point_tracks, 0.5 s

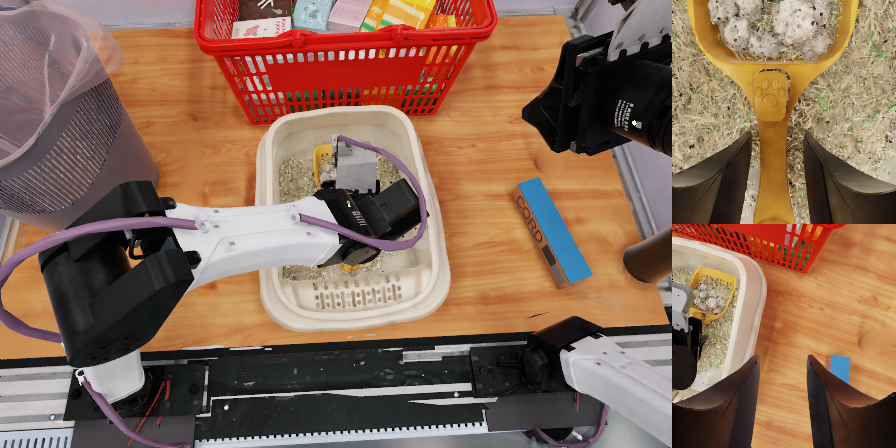R 221 -124 448, -31 -53 79, 93 -34 13, 31. L 21 -6 738, -5 -34 94, 100 -6 3, 39. Camera 717, 0 -39 -92
0: (650.0, 151.0, 0.354)
1: (527.0, 112.2, 0.445)
2: (569.8, 97.4, 0.451)
10: (354.5, 247.8, 0.625)
11: (365.8, 219.7, 0.739)
12: (331.2, 221.6, 0.737)

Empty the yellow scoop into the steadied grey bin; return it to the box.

0: (650.2, 150.9, 0.353)
1: (527.2, 112.1, 0.445)
2: (569.7, 97.4, 0.451)
10: (353.7, 247.7, 0.629)
11: (353.7, 222.7, 0.744)
12: (342.2, 223.2, 0.743)
